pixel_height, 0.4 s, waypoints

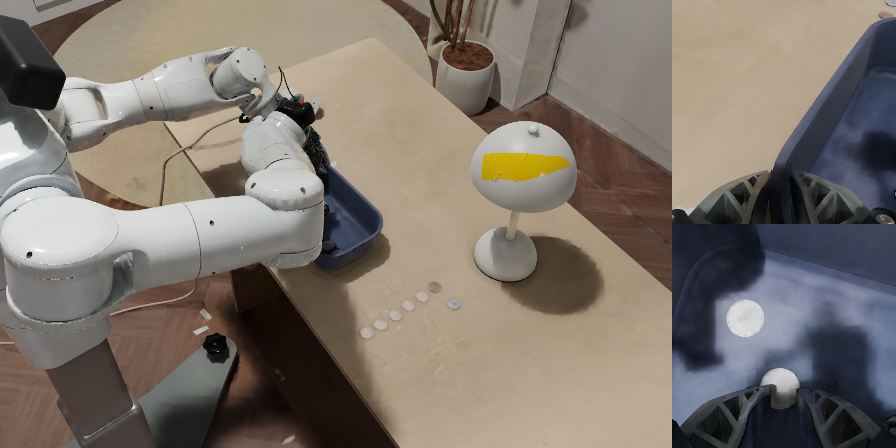R -60 1077 1000, 19 95 24, 79 0 -61, 23. L -28 1039 1101, 65 71 -28, -36 -4 -93, 11. Camera 1086, 0 74 67, 100 0 0

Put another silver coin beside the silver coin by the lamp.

R316202067501500500493 L323167047500502501493
